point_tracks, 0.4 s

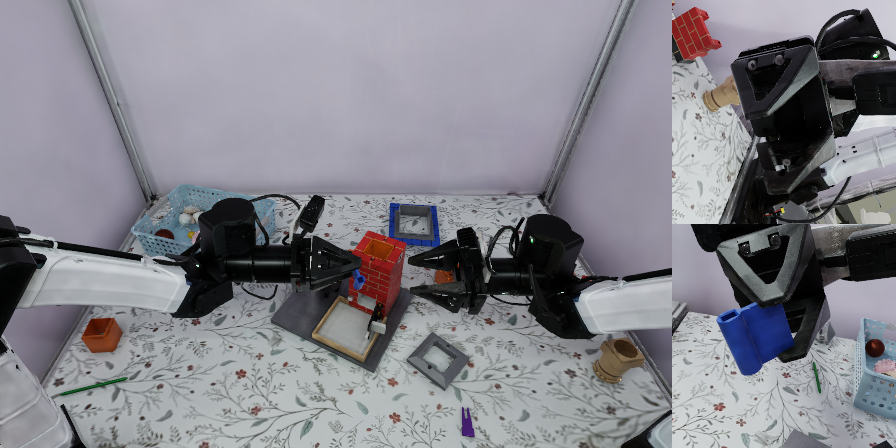R 128 80 613, -100 -1 8, 5 -80 60, 51. L 22 64 600, 100 3 6, 7 -37 -93, 35. Camera 678, -1 -77 -64
0: (497.6, 276.9, 0.604)
1: (420.0, 296.1, 0.592)
2: (416.8, 256.2, 0.634)
10: (271.3, 263.9, 0.592)
11: (352.6, 260.9, 0.574)
12: (348.7, 270.9, 0.626)

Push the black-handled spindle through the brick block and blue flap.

0: (520.3, 288.7, 0.608)
1: (437.5, 282.7, 0.632)
2: (447.5, 253.4, 0.672)
10: (282.3, 245.3, 0.579)
11: (362.2, 247.1, 0.604)
12: (350.5, 248.5, 0.644)
